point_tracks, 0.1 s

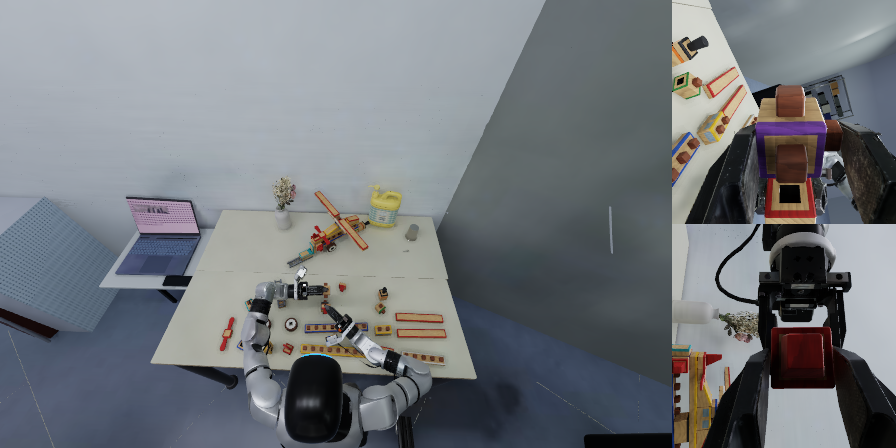R -32 296 898, -73 -65 21, 4 -35 -94, 31. L -39 239 913, 100 -1 6, 5 -35 -94, 42. Camera 1066, -1 -65 -76
0: (352.4, 332.4, 0.873)
1: (327.1, 307.7, 0.922)
2: (327.2, 307.2, 0.874)
10: (291.6, 291.2, 0.906)
11: (325.2, 289.5, 0.884)
12: (325.1, 291.3, 0.942)

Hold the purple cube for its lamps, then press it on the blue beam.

0: (352.0, 329.9, 0.876)
1: (327.3, 304.7, 0.911)
2: (327.3, 304.5, 0.892)
10: (291.6, 291.2, 0.906)
11: (325.2, 290.1, 0.904)
12: (325.1, 290.7, 0.922)
